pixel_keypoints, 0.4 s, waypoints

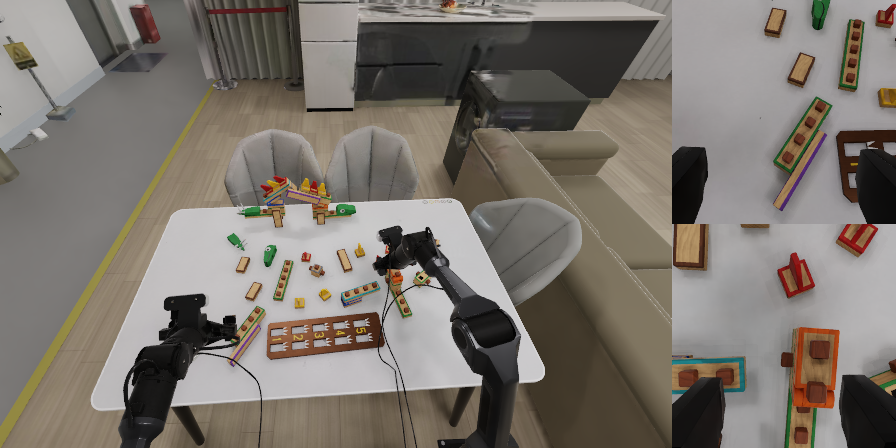R 172 131 945, -13 38 92, 94 -23 23, 60. L -294 230 711, -6 2 100, 100 -4 6, 80. Camera 907, 0 -69 -72

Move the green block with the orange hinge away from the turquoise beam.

R573557522549583515575574514 L354674500398644500352648500
